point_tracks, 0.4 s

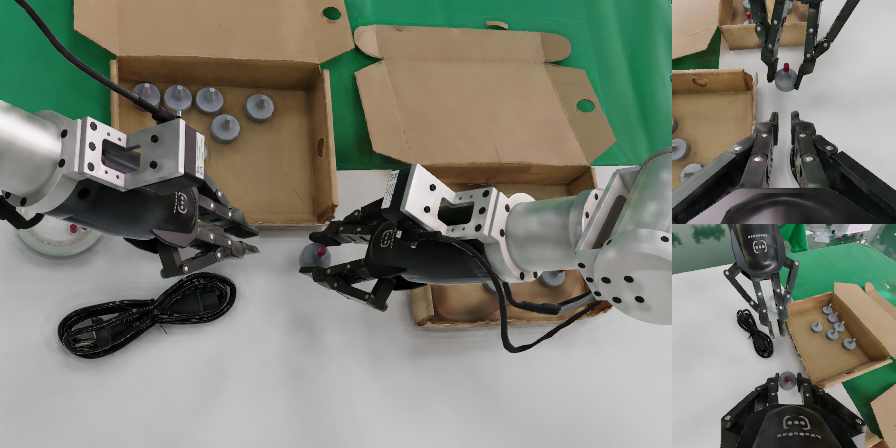R -16 35 838, -69 10 72, 27 -89 37, 32. L -92 15 782, 50 25 83, 3 95 -31, 13. Camera 865, 26 -30 -92
0: (406.6, 248.9, 0.751)
1: (313.4, 279.9, 0.828)
2: (327.0, 235.2, 0.848)
10: (156.9, 206.6, 0.683)
11: (241.2, 255.8, 0.777)
12: (241.4, 223.8, 0.787)

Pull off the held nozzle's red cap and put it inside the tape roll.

0: (356.8, 228.7, 0.745)
1: (271.8, 258.2, 0.824)
2: (273.9, 239.8, 0.831)
10: (178.7, 191.4, 0.688)
11: (257.2, 250.5, 0.780)
12: (260.7, 220.0, 0.790)
